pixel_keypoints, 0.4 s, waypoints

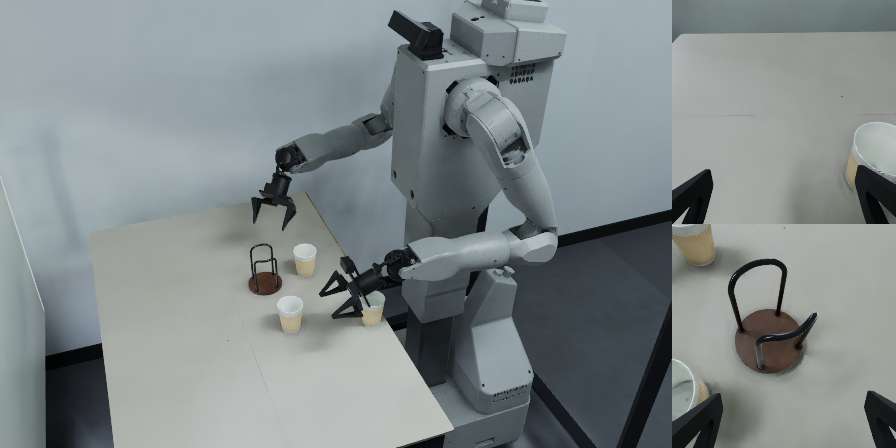R -206 -2 2054, -25 95 -19, -97 -23 13, 89. L -17 210 1746, -87 48 -7, -35 -51 78, 89. Camera 1317, 0 -83 -56

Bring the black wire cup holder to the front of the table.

R420456473443510492408518474 L533585502
